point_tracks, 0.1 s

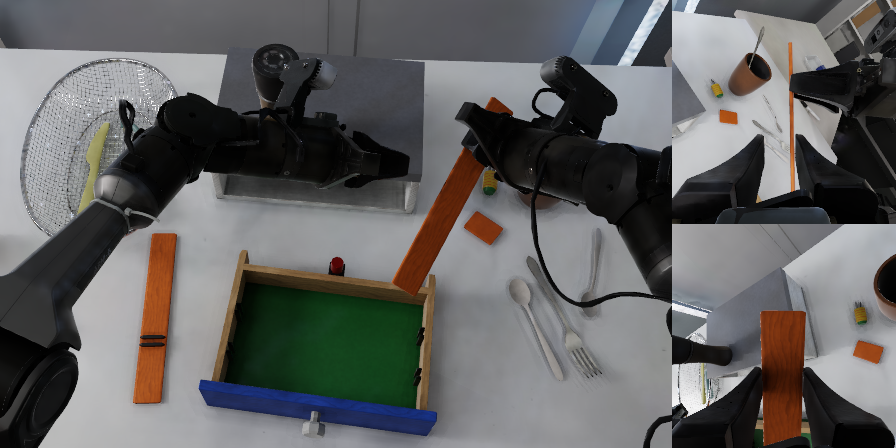R 164 -84 760, -33 -22 92, 78 48 40, 33. L 56 -65 736, 88 6 47, 46 17 -87, 26. Camera 861, 3 -48 -87
0: (555.2, 162.3, 0.650)
1: (469.4, 134.0, 0.749)
2: (503.4, 159.7, 0.771)
10: (284.7, 149.8, 0.679)
11: (400.5, 164.6, 0.716)
12: (377.5, 160.3, 0.756)

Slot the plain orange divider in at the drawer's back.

0: (556.9, 157.4, 0.647)
1: (481.3, 134.8, 0.752)
2: (493.9, 144.6, 0.760)
10: (291.2, 158.3, 0.684)
11: (407.8, 175.5, 0.715)
12: (386.4, 171.4, 0.756)
